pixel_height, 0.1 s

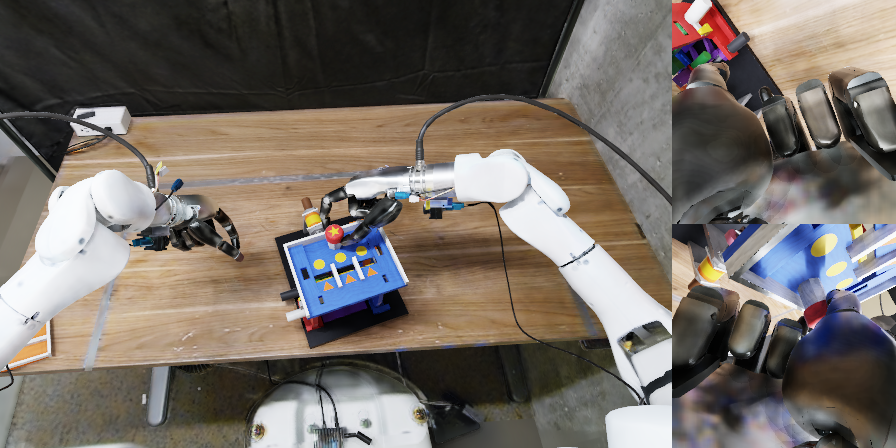R 2 635 403, -52 71 -47, 66 -1 -75, 31, tips -18 -146 239, -18 -186 240, 3 -143 142, 23 -147 143, 40 -148 124. L -185 686 395, 47 80 -36, -33 54 77, 39, tips -46 142 233, -45 191 233, -19 151 138, 1 153 133, 18 163 120. Camera 875, 0 83 55, 100 0 0

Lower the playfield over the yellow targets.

R338234239499499502469t500500500m500500500r500500500 L236252189500500500502t500500500i500499500m500500500
